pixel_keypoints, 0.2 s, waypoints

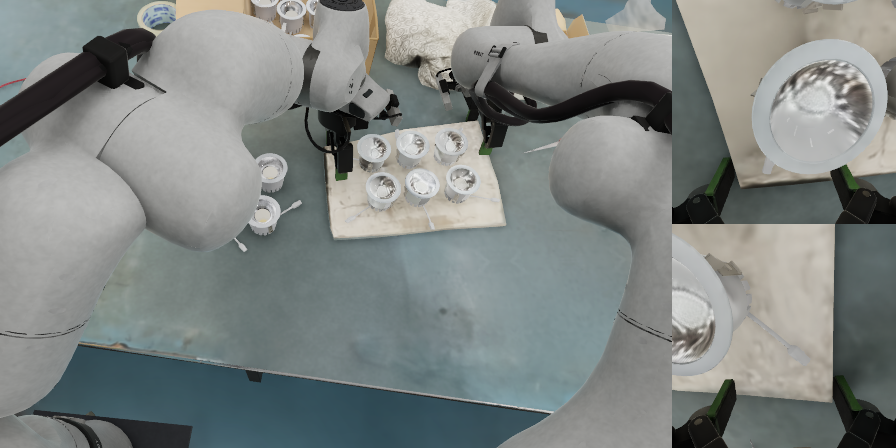R 298 -182 1108, -4 58 81, -14 -81 57, 86. L 1 -124 1052, -2 61 80, 19 78 -59, 86. Camera 888, 7 -45 -89

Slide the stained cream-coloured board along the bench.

R661326488652423482637366490 L502350495503448494496391495
